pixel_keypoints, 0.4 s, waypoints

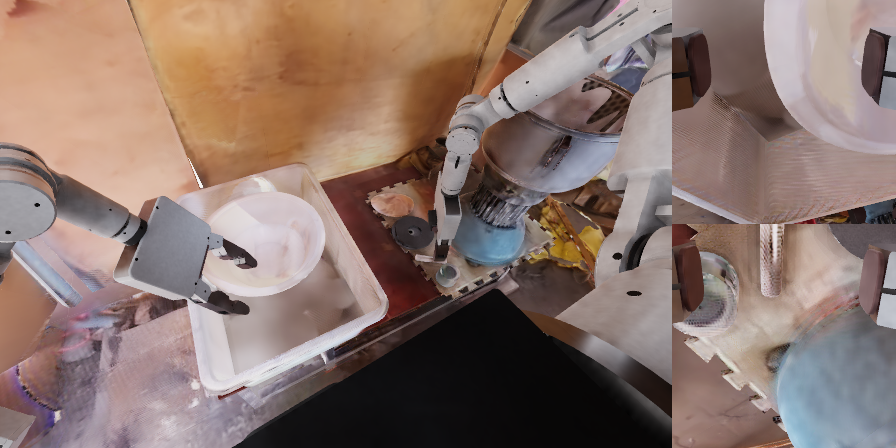R 341 63 981, 17 52 84, 13 -85 51, 101. L -217 150 698, 38 48 79, 5 -86 51, 102. Base. Head -29 48. Camera 896, 0 -67 -75

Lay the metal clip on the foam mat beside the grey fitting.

R606501499601550503600507497 L367561471409556475399626478 B500500500 E501501
